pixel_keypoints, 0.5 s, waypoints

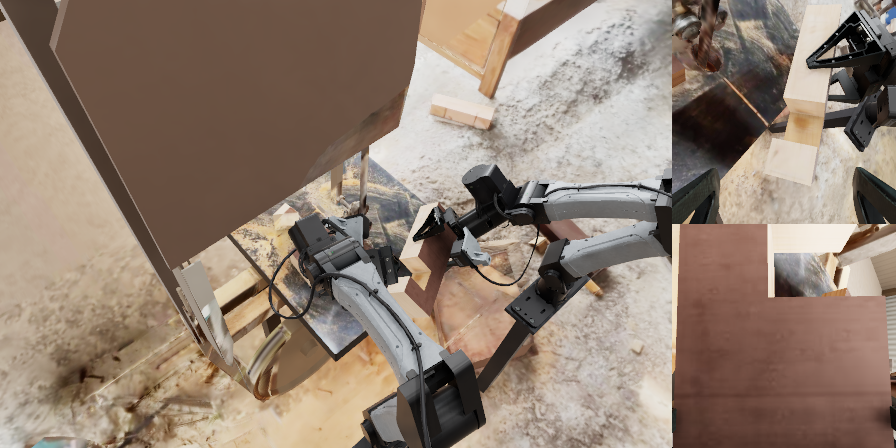R 206 57 1086, -77 52 36, -64 -64 -43, 90. L 75 83 948, 48 -1 87, 85 -22 -47, 81. Camera 1015, 0 -59 -81

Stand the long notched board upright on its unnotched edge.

R638500478594556465579527474 L514557527572549506531554518
